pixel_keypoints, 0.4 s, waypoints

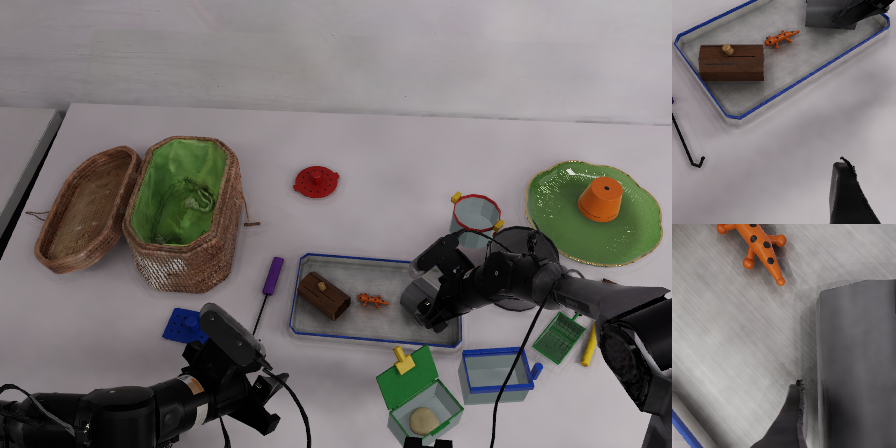R 165 131 1075, -33 29 90, 72 -54 44, 71. L -85 183 811, 53 -4 85, 73 54 -43, 35. Camera 957, 0 -62 -78

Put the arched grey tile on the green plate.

R632594507578638508612592506 L365757500447738501419700499
